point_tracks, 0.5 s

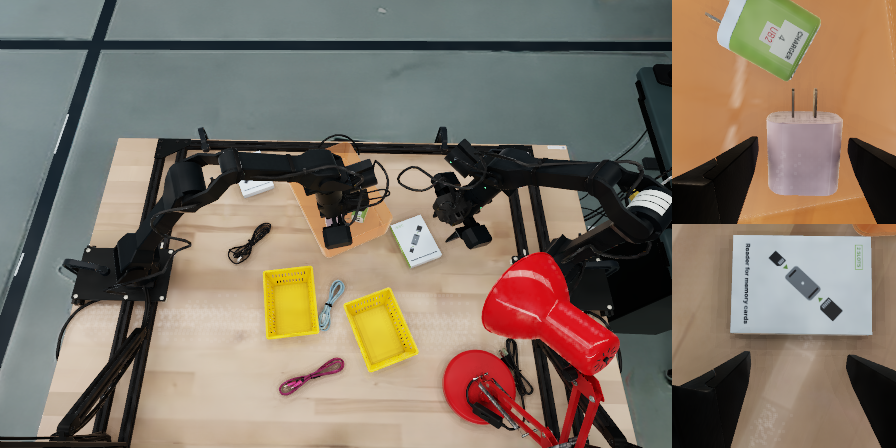R 253 3 1077, -37 51 78, -37 -85 38, 61. L -3 -5 1108, 10 42 90, 17 89 -43, 57. Camera 1023, 0 -43 -90
0: (474.6, 197.0, 0.984)
1: (451.7, 240.1, 1.062)
2: (435.8, 210.9, 1.092)
10: (328.9, 198.9, 1.000)
11: (337.3, 236.4, 1.091)
12: (331.9, 208.2, 1.125)

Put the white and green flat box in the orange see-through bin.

0: (473.5, 198.5, 0.982)
1: (450.9, 242.2, 1.059)
2: (434.8, 212.7, 1.090)
10: (329.2, 192.4, 0.971)
11: (338.3, 231.2, 1.063)
12: (332.5, 202.1, 1.096)
